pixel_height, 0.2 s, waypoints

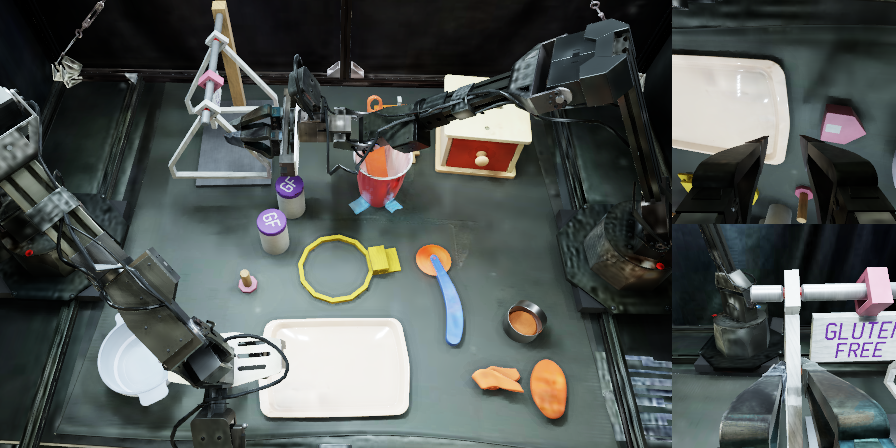R -161 629 554, -100 -3 -1, -1 0 100, 9. L -119 757 228, 20 97 17, -98 20 -2, 28. Camera 812, 0 85 52, 100 0 0

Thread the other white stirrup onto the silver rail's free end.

R232132182500500500491 L252364056500500500501
